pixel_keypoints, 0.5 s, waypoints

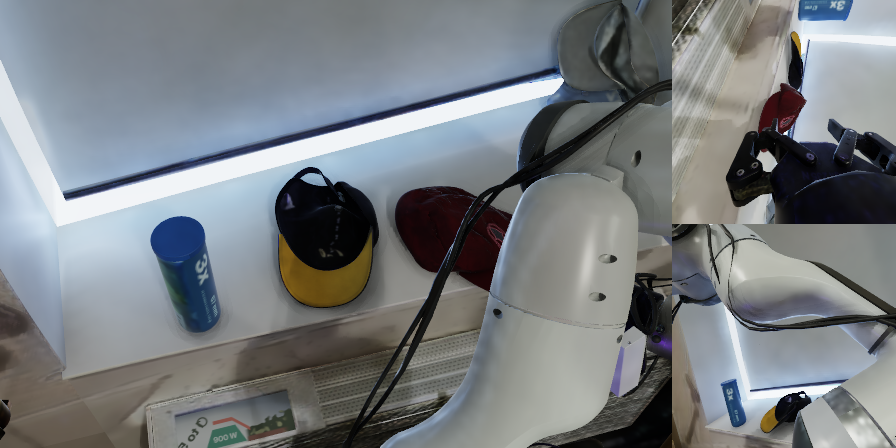R 337 83 1074, -75 -33 57, -23 -69 -69, 86. Camera 970, 1 -64 -77

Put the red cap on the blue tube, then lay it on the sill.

R784669535705638518720582514
